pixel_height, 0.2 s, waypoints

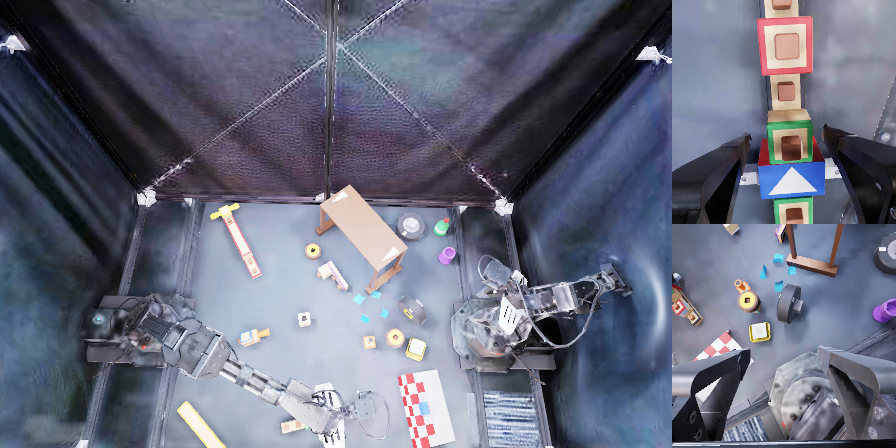R 373 991 248, -52 85 12, 49 17 85, 61. L 33 1207 11, 17 99 4, 22 0 -97, 57. Camera 1245, 3 91 42, 100 -3 0

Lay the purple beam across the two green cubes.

R477306254500500500500 L332415063500500499499
